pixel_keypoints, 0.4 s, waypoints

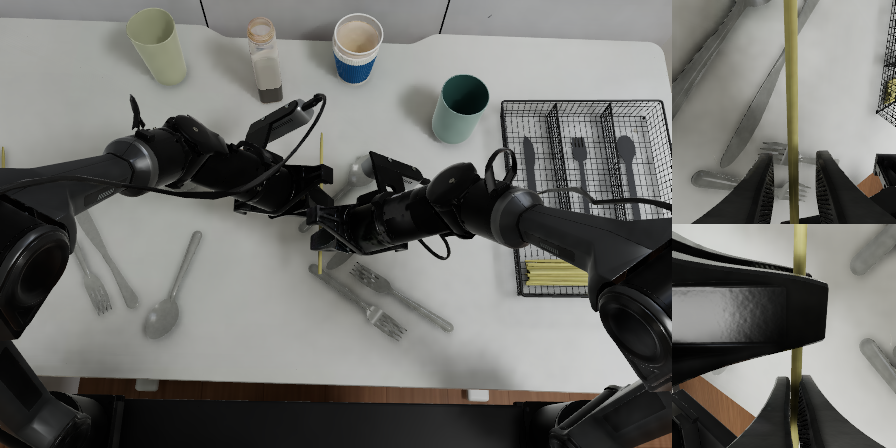R -18 23 772, -70 22 68, 71 23 66, 3. L -24 -25 787, 67 26 70, 75 -22 -63, 20. Camera 845, 2 -33 -94

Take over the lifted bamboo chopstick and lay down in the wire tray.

R591504499516529507525535502 L374419472458457477434469480
